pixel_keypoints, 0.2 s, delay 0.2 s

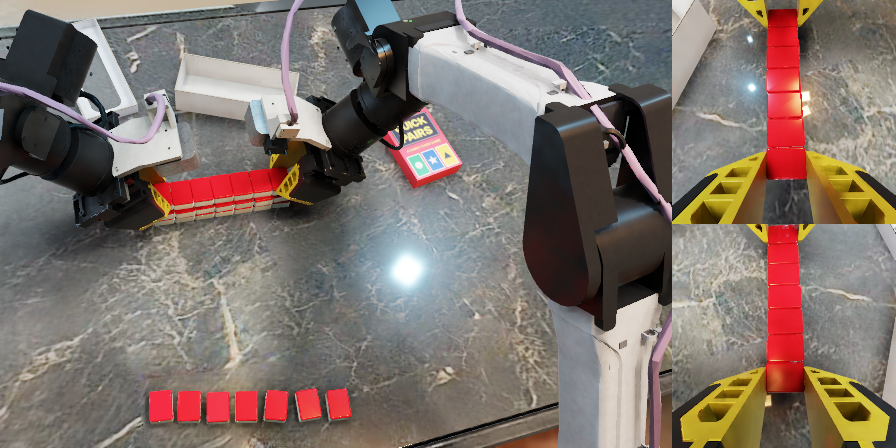R -59 -53 763, -71 46 53, -26 -87 42, 28. L -193 -32 723, 46 26 85, 26 88 -41, 28. Camera 693, 16 -46 -87

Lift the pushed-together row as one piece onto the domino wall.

R515355504441464497433423492 L245400508338480504335435499
